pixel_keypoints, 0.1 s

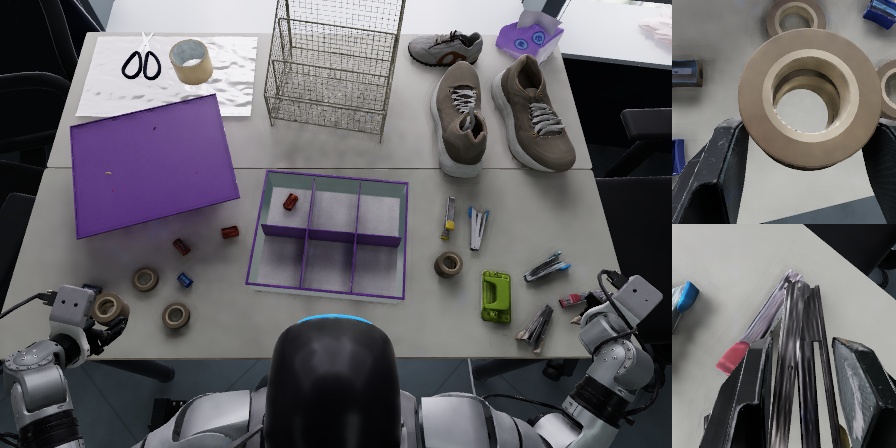R 470 149 796, 49 -10 86, 67 68 -30, 27. L -388 160 774, 14 -24 96, 98 19 -9, 49. Camera 851, 1 -41 -91

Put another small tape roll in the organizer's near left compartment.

R743641513737602508747614519 L237682507294633508280628503
